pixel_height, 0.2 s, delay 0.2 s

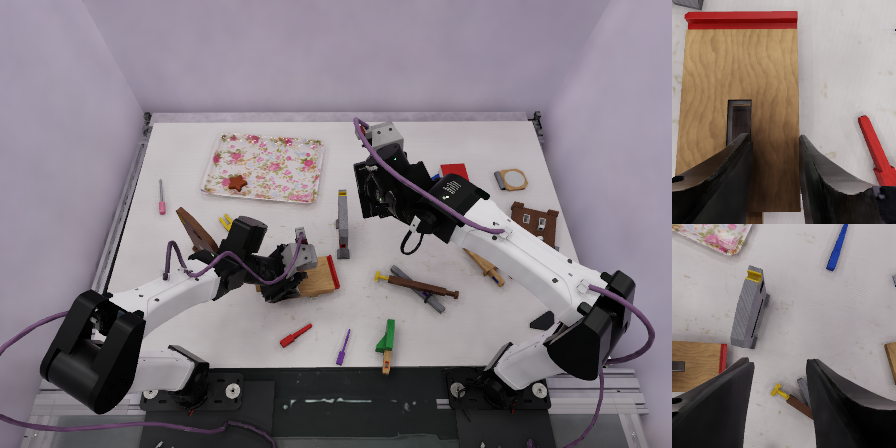R 80 693 496, -22 61 76, 95 -3 30, 38. L -83 897 400, 73 66 18, 25 -2 -97, 34. Camera 952, 0 85 53, 100 0 0

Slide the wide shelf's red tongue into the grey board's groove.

R361209226517517501501 L301282071502516488466
